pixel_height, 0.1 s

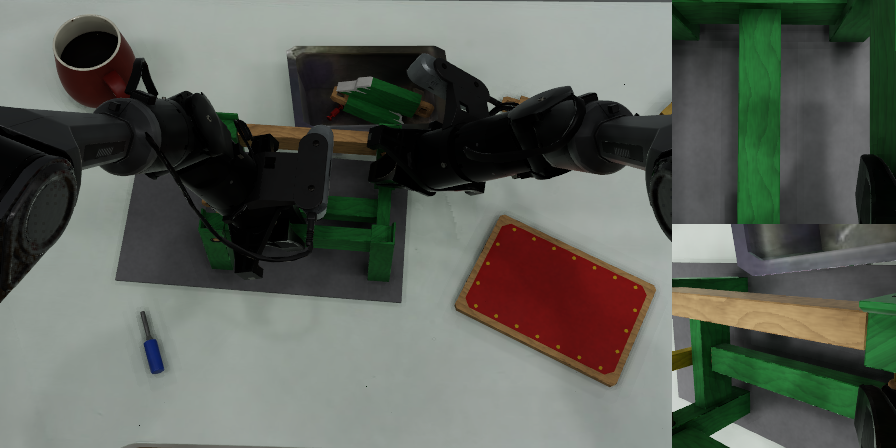R 49 863 438, -62 76 21, 77 64 -5, 3. L -44 864 369, 43 90 -4, -8 0 -100, 14. Camera 955, 0 92 40, 100 0 0

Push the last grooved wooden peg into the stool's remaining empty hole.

R389163092501503500499 L292237089499502501486
